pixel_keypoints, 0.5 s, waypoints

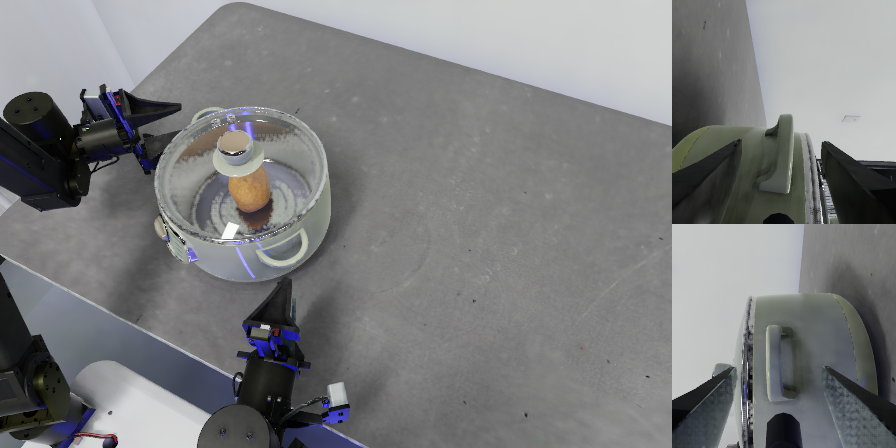R -60 90 522, 16 -82 55, -1 56 83, 54. L -250 -162 671, 93 -30 21, 2 -52 -85, 54. Camera 606, 0 -52 -85

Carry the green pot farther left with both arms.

R427762495450589492455628500 L264378498334320495350374502
